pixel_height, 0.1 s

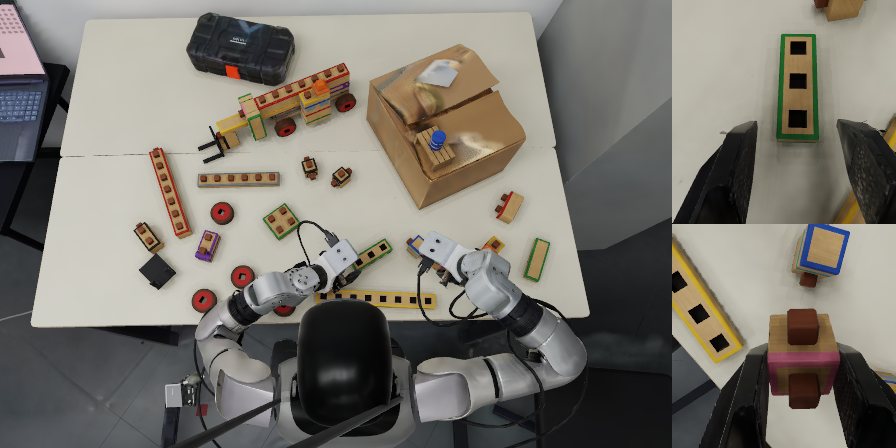R 208 933 226, -20 94 26, 53 -12 84, 31. L 20 978 244, 63 65 42, 55 1 -83, 45. Camera 1034, -1 95 32, 100 1 0

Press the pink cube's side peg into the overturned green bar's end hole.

R435256114516508517469 L351262055500500500502
